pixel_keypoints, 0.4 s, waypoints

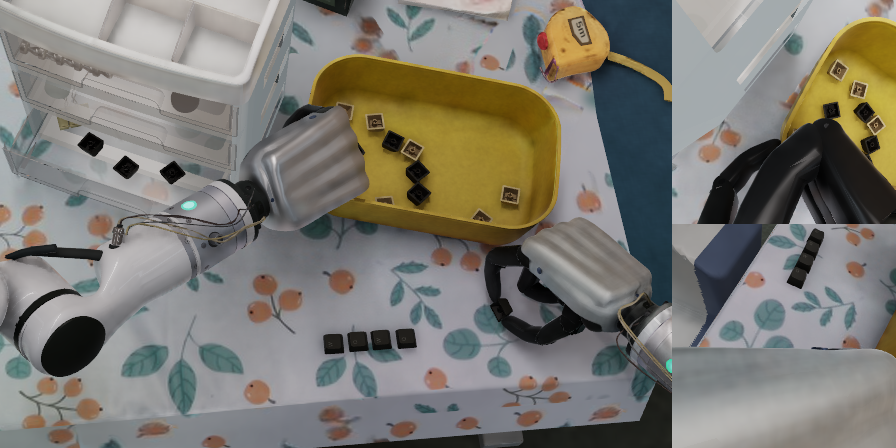R 153 79 928, -71 46 53, -45 -88 16, 16, tips -10 99 110, -27 115 136, -27 80 81, -39 88 64, -56 85 55. L -28 -51 925, -6 3 100, 93 -36 7, 3, tips 1 100 106, 23 108 136, 24 80 83, 37 88 66, 53 88 56. Camera 866, 11 -41 -90

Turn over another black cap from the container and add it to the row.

R727555458643656485630617485t500500501i500501500 L475400500480413500461424500i500499500
